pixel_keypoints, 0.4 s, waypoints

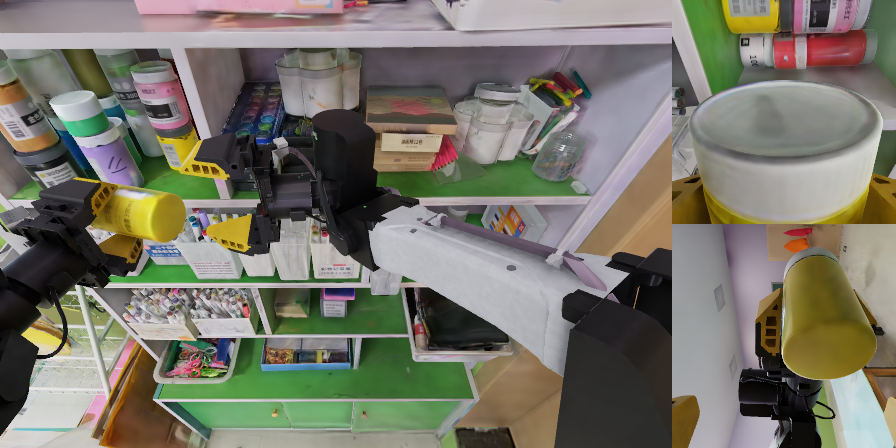R -163 -29 379, -100 6 -6, 0 72 69, 94. L -288 -16 406, 23 -65 72, 0 -74 -67, 65. Camera 617, -1 -73 -69

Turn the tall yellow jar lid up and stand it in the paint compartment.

R502467537400421553421523538 L206566532275434540287492517
